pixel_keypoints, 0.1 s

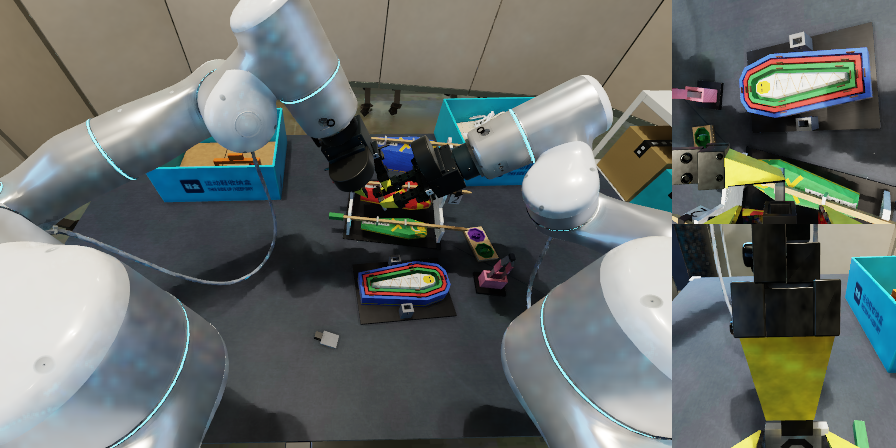R 106 -56 669, -82 36 44, -1 -79 61, 29. L 81 -76 645, 46 54 70, -89 28 36, 40. Camera 736, 0 -61 -79

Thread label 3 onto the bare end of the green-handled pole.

R602426500549466514549456487 L517391514528458511554444512
